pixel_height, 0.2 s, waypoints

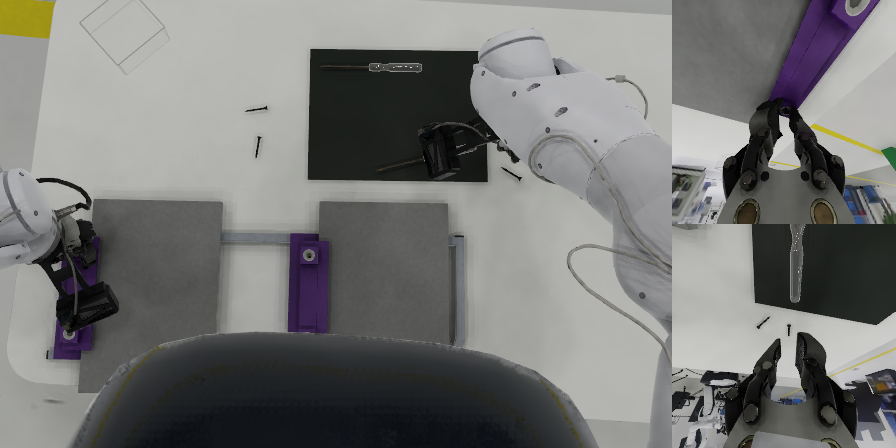R 241 1010 305, 17 98 5, -22 -1 97, 19. L -355 1010 147, 1 100 0, -91 1 -41, 8. Camera 1062, 0 98 18, 100 0 0

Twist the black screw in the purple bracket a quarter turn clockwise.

R510137052500500500499 L073250056500500500509
